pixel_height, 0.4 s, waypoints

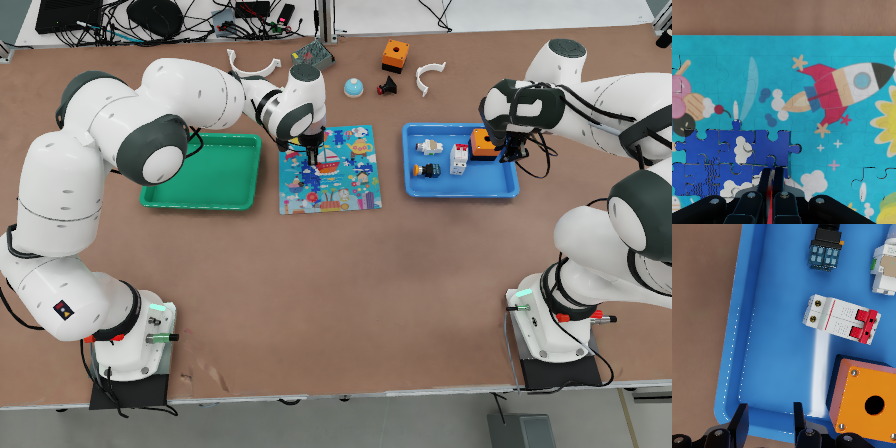R 433 924 621, 0 100 0, -18 0 98, 36. L -84 1055 686, -1 100 -2, -7 2 100, 6. Camera 1076, -1 91 41, 100 1 0

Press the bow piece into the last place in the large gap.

R502154152500500500501 L313156044502501499529
